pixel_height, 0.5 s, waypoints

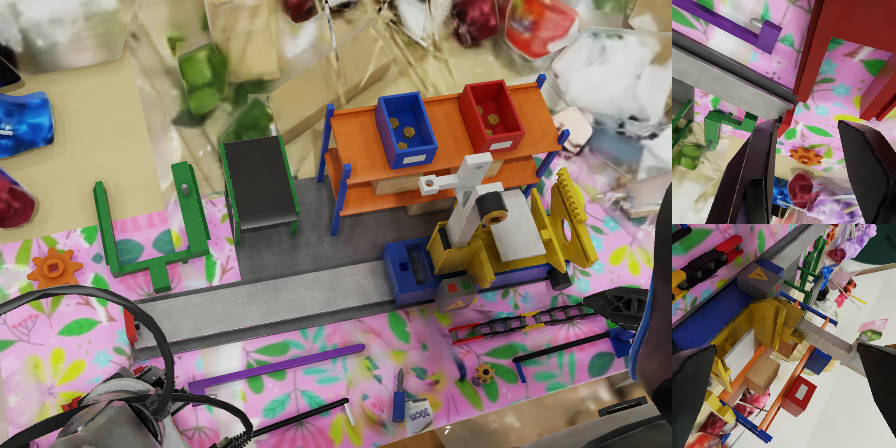R 287 596 233, -86 44 27, -50 -83 -24, 80. L -97 636 157, -5 90 43, -78 24 -59, 34. Camera 715, 9 89 45, 100 -10 0

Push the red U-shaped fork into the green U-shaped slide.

R603307119500500500501 L096420068497509520502
